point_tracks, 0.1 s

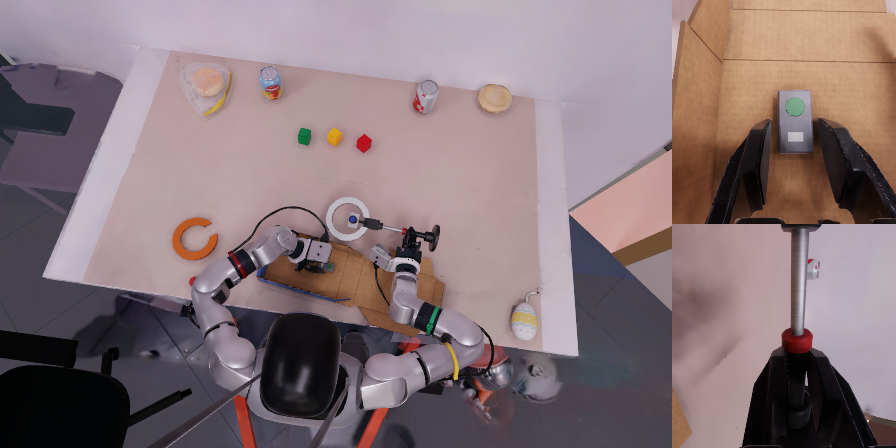R 188 21 1016, 19 -79 59, 6 -59 -81, 13. L -33 110 1075, 61 43 67, -24 90 -37, 34. Camera 1057, 2 -36 -93
0: (405.9, 273.1, 0.946)
1: (408.9, 236.1, 1.029)
2: (411.6, 228.5, 1.002)
10: (293.1, 247.5, 0.995)
11: (321.1, 274.6, 1.065)
12: (326.1, 255.8, 1.085)

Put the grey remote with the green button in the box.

0: (406.0, 273.1, 0.945)
1: (409.5, 234.6, 1.024)
2: (411.2, 230.1, 1.008)
10: (292.6, 240.9, 0.954)
11: (320.6, 267.6, 1.031)
12: (325.6, 247.9, 1.048)
